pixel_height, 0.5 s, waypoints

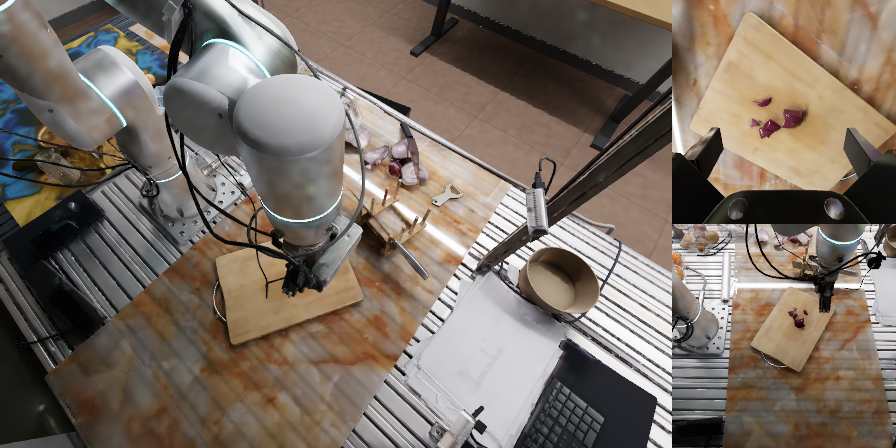R -45 620 213, -1 100 0, -57 -1 -82, 96. Camera 790, 0 89 46, 100 0 0

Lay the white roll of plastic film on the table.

R314178107502410511500
